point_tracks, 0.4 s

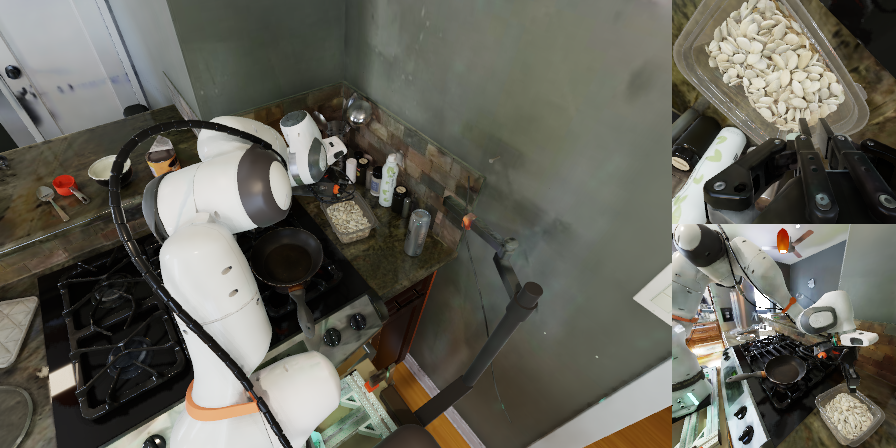R -2 -88 1161, 30 49 82, -91 -10 39, 14. Camera 886, 0 -69 -73
0: (323.2, 173.7, 1.063)
1: (340.3, 196.9, 1.155)
2: (330.6, 196.1, 1.168)

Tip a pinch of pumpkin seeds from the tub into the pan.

0: (323.9, 173.2, 1.063)
1: (341.2, 195.7, 1.155)
2: (331.7, 194.8, 1.168)
